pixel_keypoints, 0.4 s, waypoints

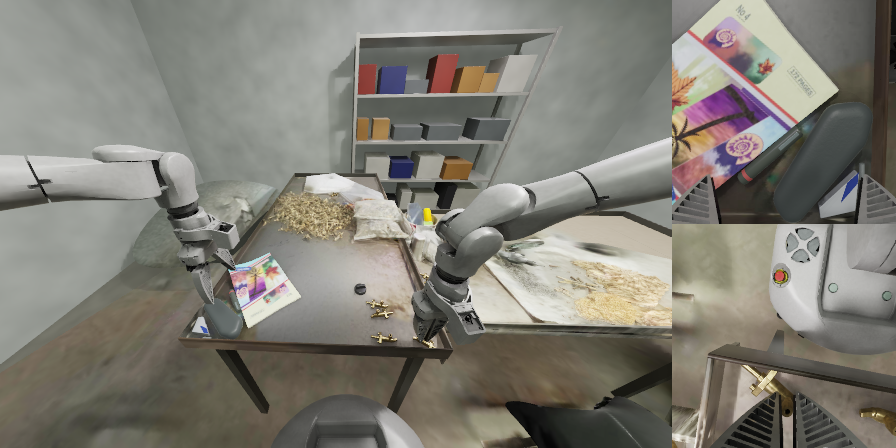R 235 302 521, 1 84 54, -99 9 -12, 9. L -336 174 570, 2 84 54, -5 54 -84, 110. Base. Camera 573, -1 -84 -54

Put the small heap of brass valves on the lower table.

R601620485593662482586663485 L371542500374615507397566494
